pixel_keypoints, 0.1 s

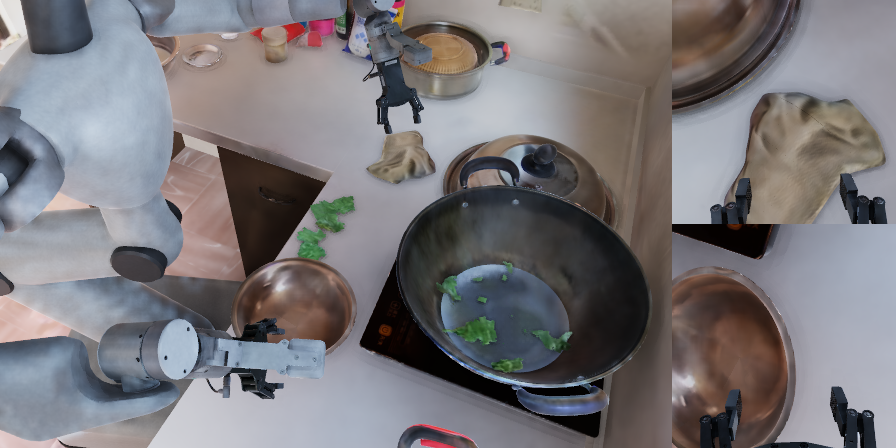R -90 195 756, 40 26 88, 1 96 -28, 69. L 145 -222 1134, 28 91 30, -87 37 -33, 69. Camera 800, 1 -65 -76

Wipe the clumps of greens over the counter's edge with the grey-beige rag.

R396696517443662512442740518 L554275502553366504582349500
